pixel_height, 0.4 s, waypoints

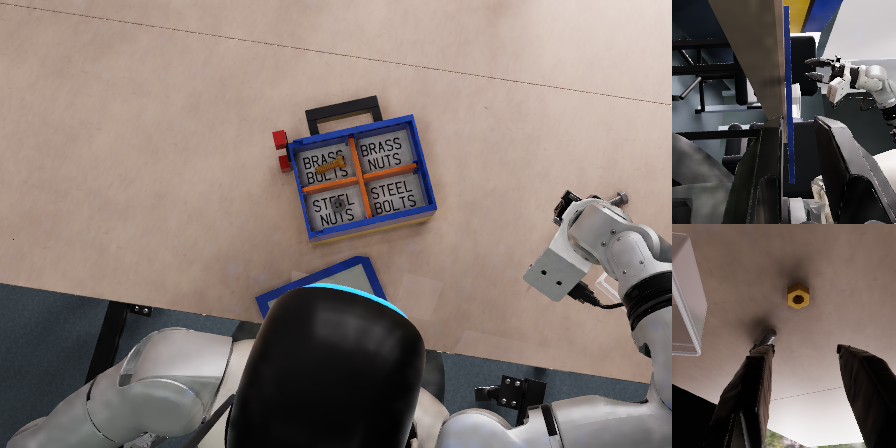R 299 850 162, 20 95 26, -81 1 59, 37. L -105 914 3, 82 -1 57, 1 -100 -4, 17. Camera 920, 0 98 18, 100 0 0

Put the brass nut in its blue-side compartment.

R580220070500500500499 L255363007495501499499
